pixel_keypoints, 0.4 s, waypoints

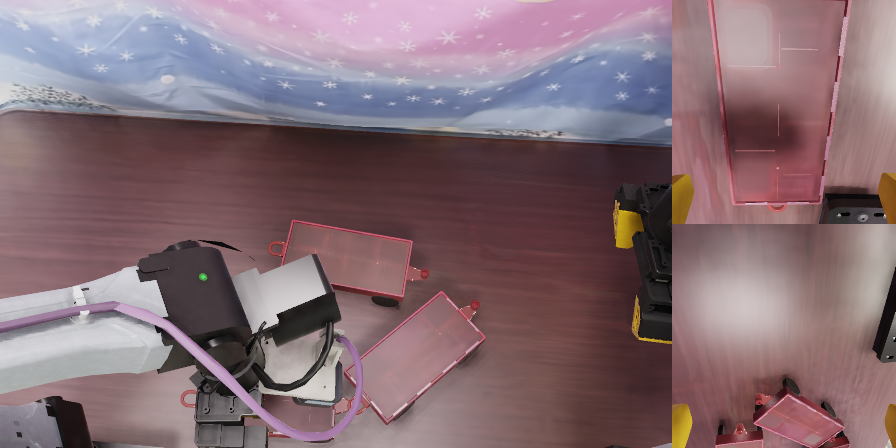R 293 56 702, -11 60 79, -8 79 -61, 92. L -89 171 736, 5 48 88, 0 88 -48, 93. Camera 827, 0 -45 -90

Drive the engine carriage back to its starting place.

R858476498789521499811670492 L301565434366717444324567446
